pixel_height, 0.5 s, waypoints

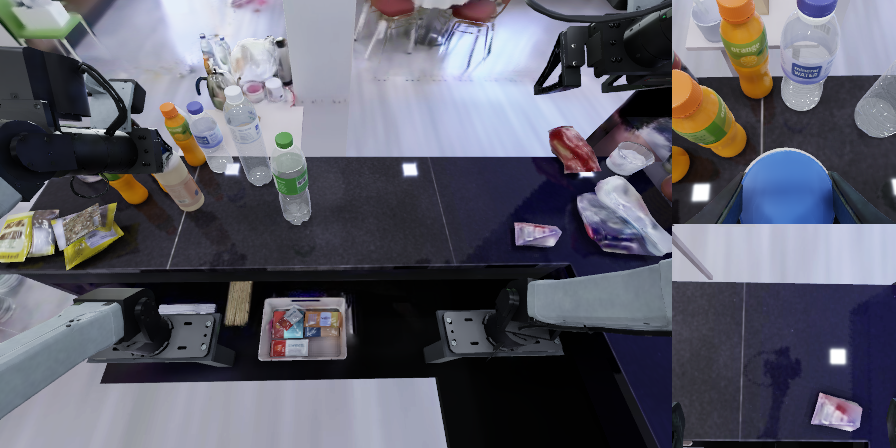R 343 232 370, -2 87 49, 100 -1 5, 98. L -311 361 362, 0 70 72, 100 0 0, 38. Camera 554, 2 86 51, 100 -2 0

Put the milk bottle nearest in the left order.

R577084322 L177147209500518500462
